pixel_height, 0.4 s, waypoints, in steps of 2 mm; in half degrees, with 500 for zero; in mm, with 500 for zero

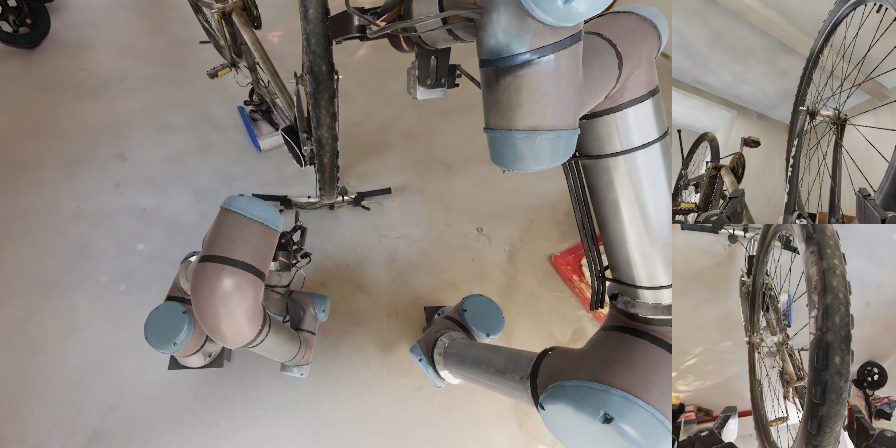R 45 255 477, -38 55 74, -92 -15 -36, 87. L -147 754 477, 6 -50 86, 98 -11 -14, 87. Camera 1198, 1 87 50, 100 -1 0

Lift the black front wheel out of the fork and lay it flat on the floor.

R364033471500500500501 L306226209497523528500
